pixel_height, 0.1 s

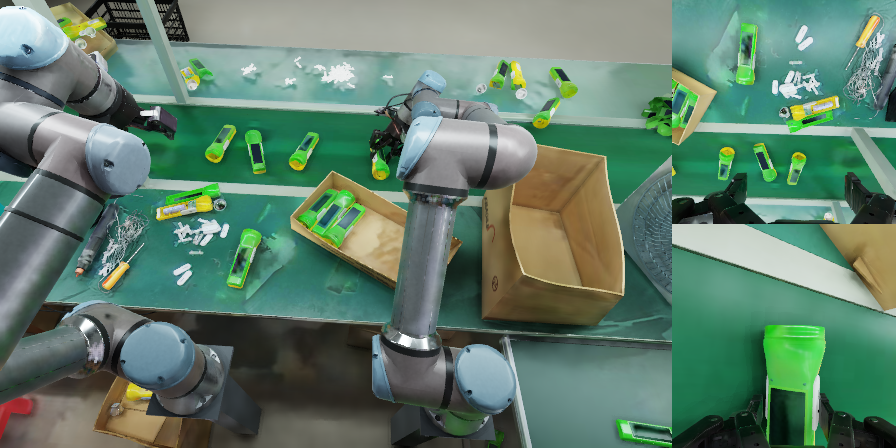R 158 913 907, -41 91 -7, -91 -41 -6, 54. L -368 516 573, 2 89 46, -100 0 4, 88. Camera 936, 1 82 57, 100 -1 0

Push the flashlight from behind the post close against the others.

R379158019499500500499
